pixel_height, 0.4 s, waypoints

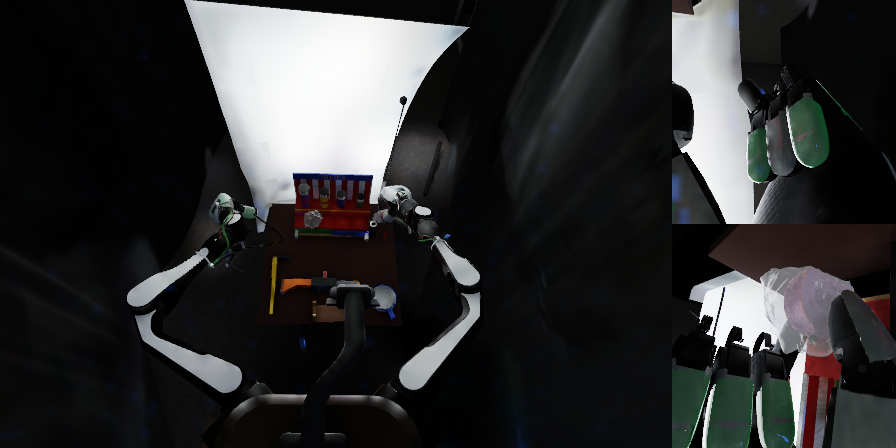R 175 1066 716, -78 62 -5, 7 0 -100, 19, tips 46 94 67, 47 49 71, 21 76 6, 35 74 -11, 48 72 -25. L -292 989 679, 55 49 68, -83 21 52, 40, tips 31 -103 74, 31 -37 77, 20 -73 13, 36 -71 1, 49 -73 -16. Camera 1123, 1 84 54, 100 -1 0

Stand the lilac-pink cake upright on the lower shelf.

R397200165514546518481 L248211135500500500506t500500500i500499500
